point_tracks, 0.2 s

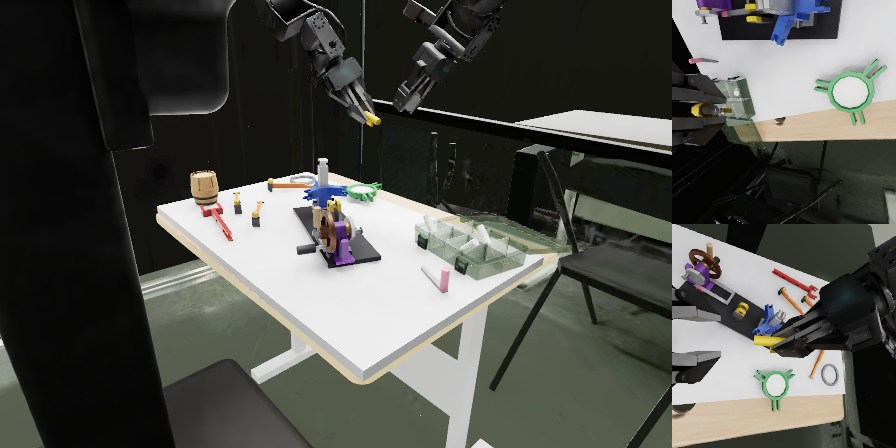R 146 -252 896, -52 67 53, 66 -8 75, 31. L 67 -252 978, 56 82 13, 78 -57 26, 14. Camera 402, 0 -92 -40
0: (443.0, 53.5, 0.832)
1: (399.0, 102.3, 0.876)
2: (412.0, 105.4, 0.915)
10: (336.1, 68.7, 0.963)
11: (371.0, 110.3, 0.983)
12: (359.7, 117.8, 0.974)

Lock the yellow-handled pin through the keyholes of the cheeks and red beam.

0: (437.8, 53.0, 0.845)
1: (393.9, 100.4, 0.888)
2: (407.5, 104.5, 0.927)
10: (336.1, 68.8, 0.963)
11: (368.6, 111.9, 0.981)
12: (362.0, 116.3, 0.976)
